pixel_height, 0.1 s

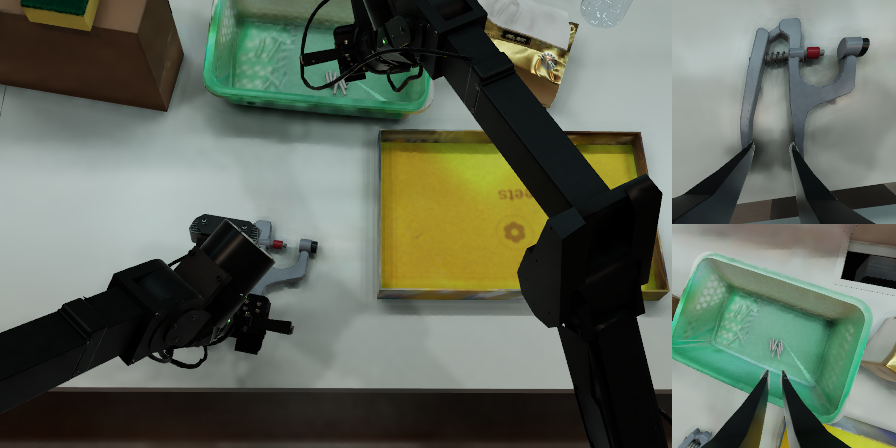R 39 754 530, -22 87 44, 96 11 27, 14. L -110 834 238, 6 96 27, 98 -1 -19, 39. Camera 850, 2 92 39, 100 -2 0

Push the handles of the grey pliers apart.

R408083097489493492499 L216318016500509500522
